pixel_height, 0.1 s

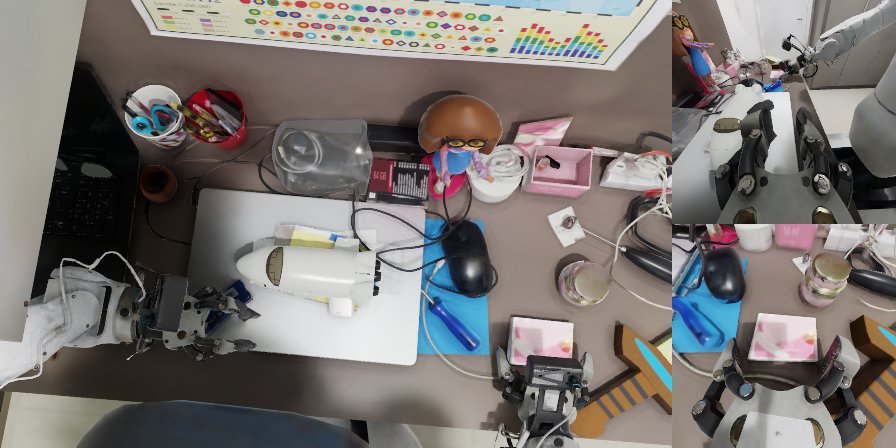R 311 1005 48, 11 43 90, 99 -7 -9, 119. L -116 895 69, 99 0 -12, -12 0 -99, 29. Camera 1029, 0 97 24, 100 0 0

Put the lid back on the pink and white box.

R541348020500500500501 L251330134500500500502
